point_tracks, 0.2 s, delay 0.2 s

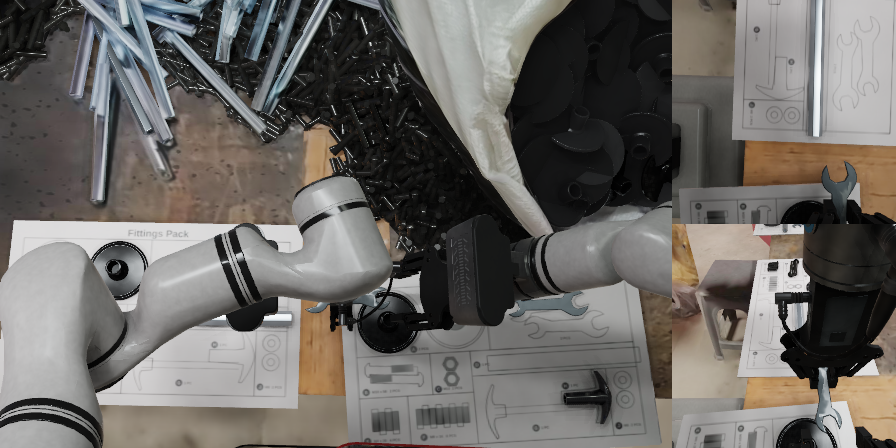R 76 81 943, -62 20 76, -2 -97 24, 43. L 6 84 951, 1 24 97, -2 -97 24, 14. Camera 1034, 0 -24 -97
0: (482.8, 278.7, 0.852)
1: (404.5, 323.0, 0.935)
2: (402.2, 267.6, 0.951)
10: (340.8, 279.0, 0.835)
11: (340.7, 283.1, 0.956)
12: (341.2, 312.3, 0.947)

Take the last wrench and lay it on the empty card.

0: (465.6, 279.0, 0.858)
1: (389.4, 323.5, 0.942)
2: (387.1, 267.6, 0.957)
10: (341.9, 279.0, 0.835)
11: (341.6, 288.8, 0.953)
12: (342.0, 306.1, 0.949)
